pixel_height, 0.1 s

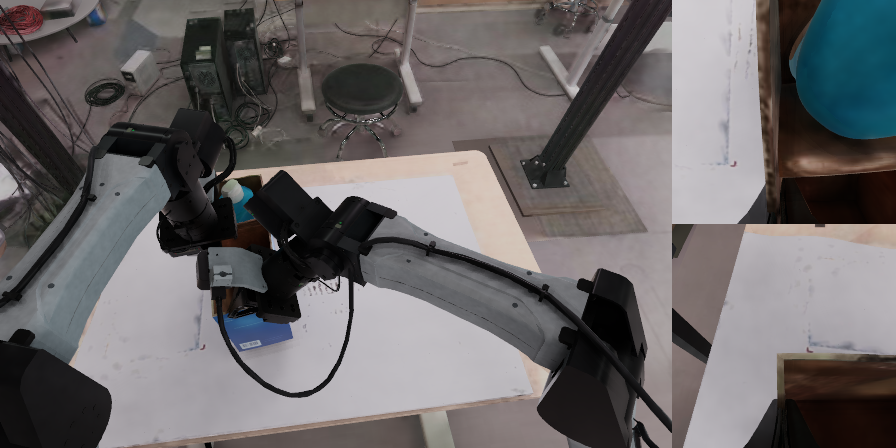R -140 518 211, -70 68 -21, -27 2 96, 3. L -197 531 323, -3 99 13, 97 0 24, 3. Camera 709, 0 82 57, 100 0 0

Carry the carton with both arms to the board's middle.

R273300195502500502497 L244237185503495499497
